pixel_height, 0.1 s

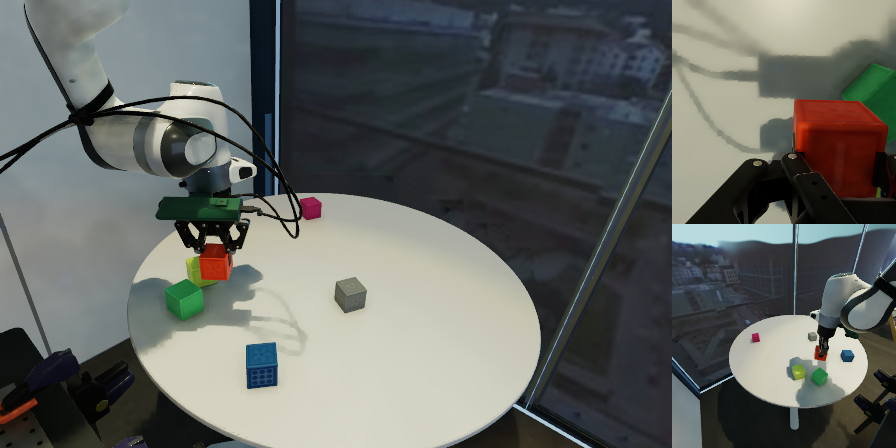R -207 450 655, 1 100 2, -100 1 -5, 45. Camera 578, 4 47 88, 100 -8 0

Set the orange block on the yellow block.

R210253124498500501460
